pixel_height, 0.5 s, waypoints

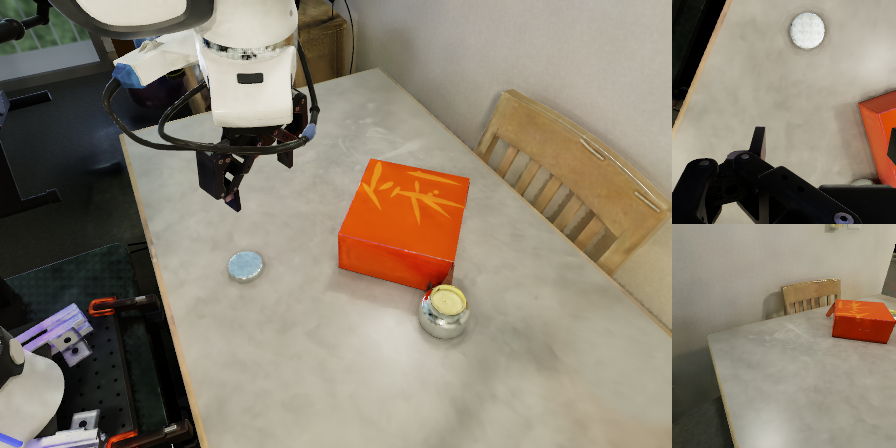R -94 374 401, -9 99 12, 61 -4 79, 87. Camera 673, 0 75 67, 100 0 0

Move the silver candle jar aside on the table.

R373233213489581501500
